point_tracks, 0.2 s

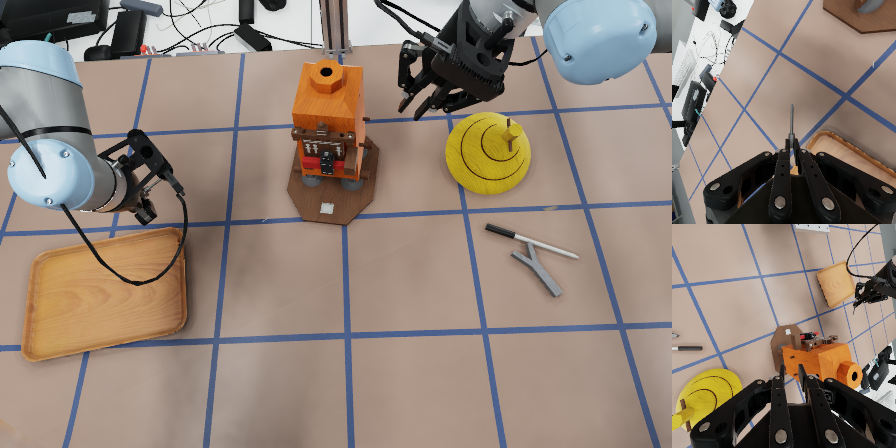R 116 -176 652, -39 39 83, -88 -42 -21, 25. L -356 -55 782, -13 0 99, 62 78 8, 9. Camera 798, -5 -42 -91
0: (462.5, 50.2, 0.552)
1: (424.7, 114.9, 0.657)
2: (399.9, 100.8, 0.647)
10: (115.0, 188.6, 0.663)
11: (145.2, 200.3, 0.783)
12: (134.5, 187.6, 0.781)

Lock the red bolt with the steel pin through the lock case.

0: (462.3, 50.2, 0.552)
1: (424.5, 114.9, 0.657)
2: (399.8, 100.9, 0.647)
10: (124.8, 190.3, 0.656)
11: (150.9, 196.1, 0.776)
12: (144.6, 186.3, 0.773)
